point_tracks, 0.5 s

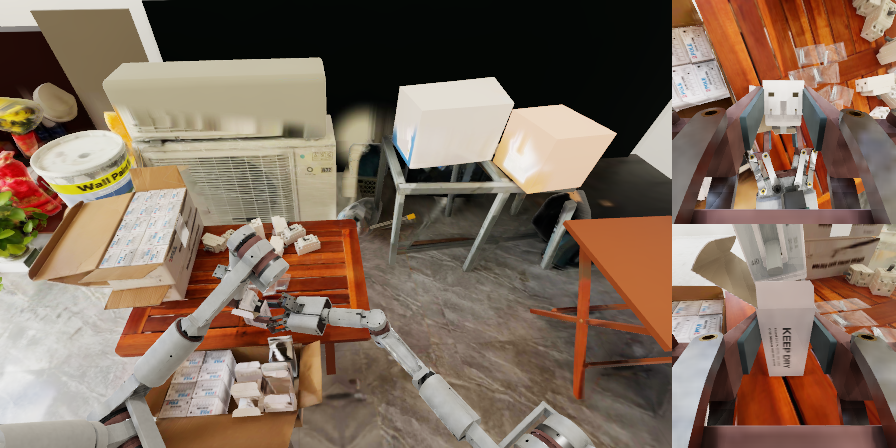R -198 229 841, -90 5 43, 28 -67 68, 38. L -230 165 765, -27 45 85, 27 -81 51, 32. Base. Camera 818, 0 -71 -70
0: (299.8, 314.0, 0.790)
1: (255.8, 320.7, 0.821)
2: (265.6, 301.6, 0.861)
10: (240.5, 277.6, 0.663)
11: (244.5, 283.0, 0.778)
12: (235.2, 303.3, 0.751)
base: (0.000, 0.000, 0.000)

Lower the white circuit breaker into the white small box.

0: (299.9, 314.0, 0.790)
1: (256.1, 320.1, 0.822)
2: (265.4, 302.1, 0.860)
10: (242.8, 275.3, 0.667)
11: (245.3, 284.5, 0.779)
12: (237.8, 300.1, 0.757)
